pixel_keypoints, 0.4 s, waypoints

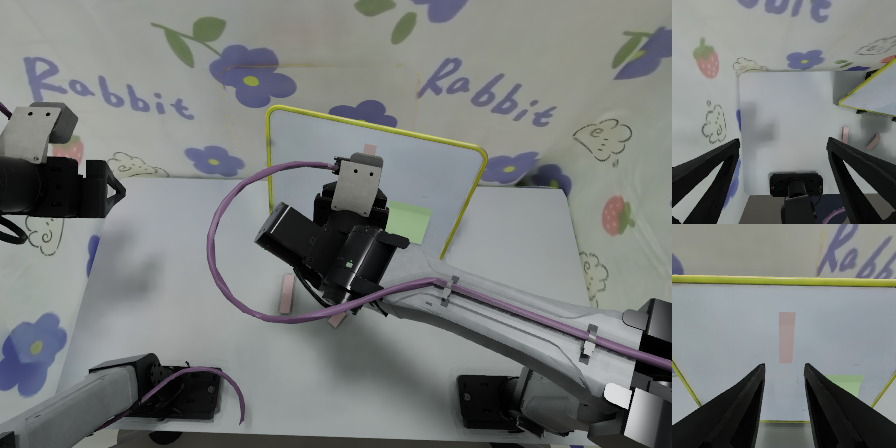R 37 -58 544, 22 -66 72, 97 21 -11, 39. L -340 -44 464, 2 -3 100, 100 3 -2, 89. Camera 708, -1 -36 -93

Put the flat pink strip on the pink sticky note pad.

R507523500506439500540450500 L147427471283432476199431478
